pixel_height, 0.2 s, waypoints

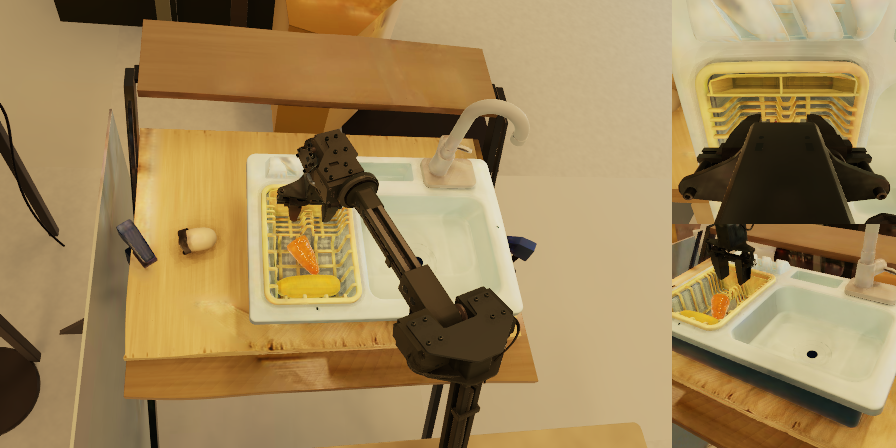R 88 694 393, 0 100 0, 100 0 8, 37. Camera 770, 16 87 47, 98 -18 0

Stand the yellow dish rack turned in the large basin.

R310215067500499500501
